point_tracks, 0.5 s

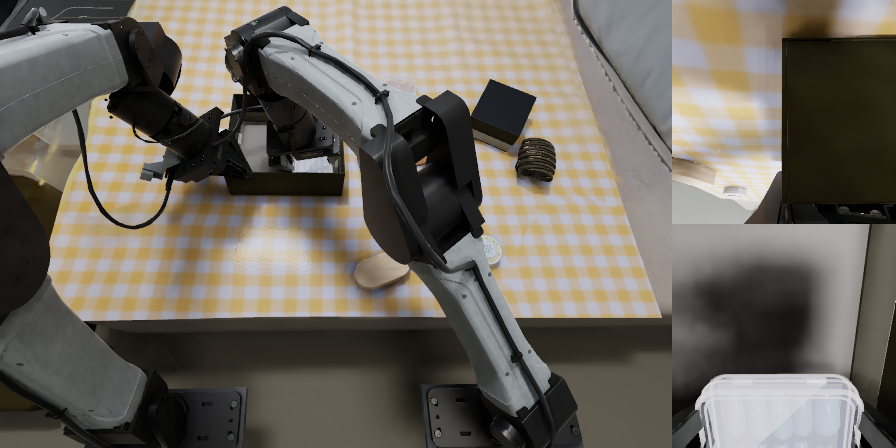R -42 -110 613, 18 35 92, 98 -13 -14, 69. L -145 -80 547, 53 38 76, -4 -88 47, 2. Camera 551, 0 -41 -91
0: (292.0, 119.1, 0.502)
1: (287.7, 165.4, 0.619)
2: (336.6, 157.7, 0.606)
10: (176.7, 128.2, 0.456)
11: (244.3, 167.3, 0.552)
12: (243.1, 178.7, 0.542)

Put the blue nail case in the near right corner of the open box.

0: (292.6, 118.2, 0.501)
1: (284.7, 165.4, 0.619)
2: (341.9, 156.1, 0.604)
10: (176.7, 128.2, 0.456)
11: (244.3, 167.8, 0.551)
12: (243.2, 178.2, 0.542)
